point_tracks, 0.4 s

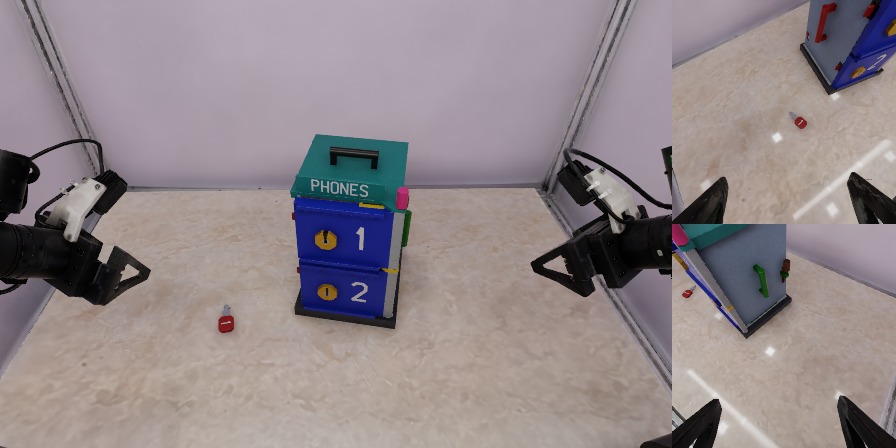R 303 36 576, -44 13 89, 81 -38 46, 92. L -296 48 582, 35 14 93, 86 35 -38, 92. Camera 664, 0 -76 -65
0: (663.2, 242.5, 0.469)
1: (538.2, 268.4, 0.550)
2: (585.8, 234.3, 0.601)
10: (26.6, 252.3, 0.471)
11: (145.5, 275.9, 0.561)
12: (90.1, 243.8, 0.603)

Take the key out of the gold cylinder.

0: (663.2, 242.4, 0.469)
1: (538.0, 268.6, 0.550)
2: (585.9, 234.3, 0.602)
10: (20.3, 248.2, 0.459)
11: (145.8, 271.6, 0.543)
12: (92.7, 238.0, 0.591)
